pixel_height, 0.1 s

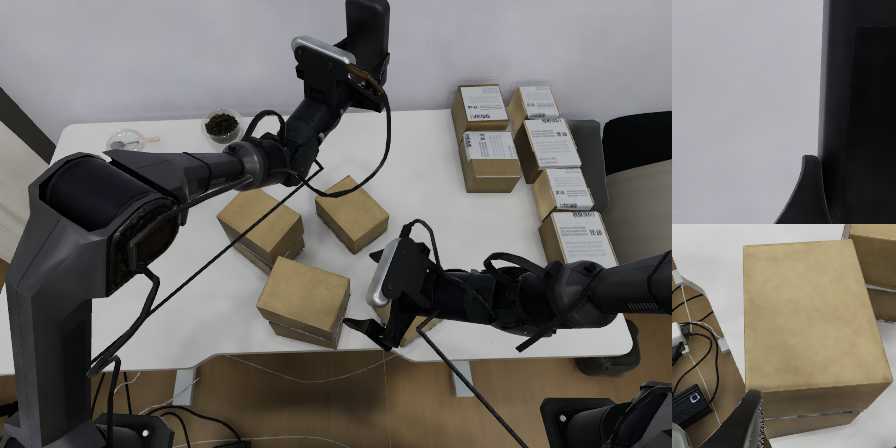R 26 568 203, -71 64 29, 38 0 92, 99. L 31 427 526, 53 -7 85, 85 0 -53, 62. Camera 770, -2 88 48, 100 3 0

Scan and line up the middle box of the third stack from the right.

R361292207500497501501 L365054343500500500483
